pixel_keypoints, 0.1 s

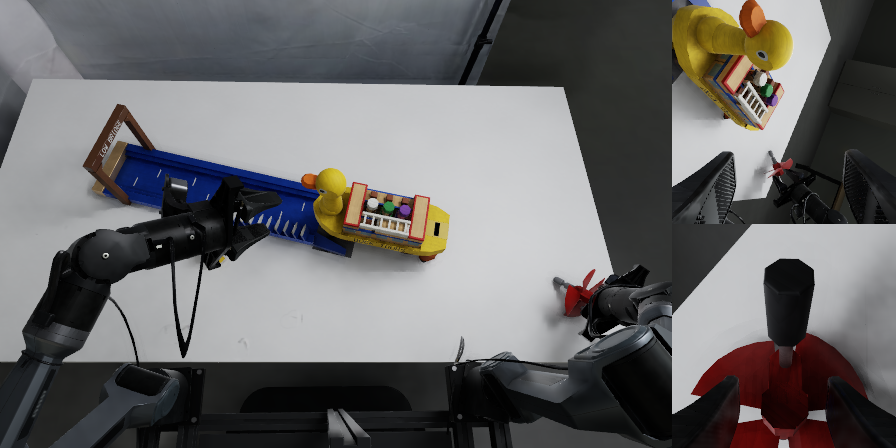R 516 154 802, 20 14 97, -63 77 2, 46. L -105 -13 597, 72 -23 65, 36 -68 -64, 59. Camera 851, 2 -38 -92

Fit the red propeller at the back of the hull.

R787620507766596507747632506 L351517500437456497422515502
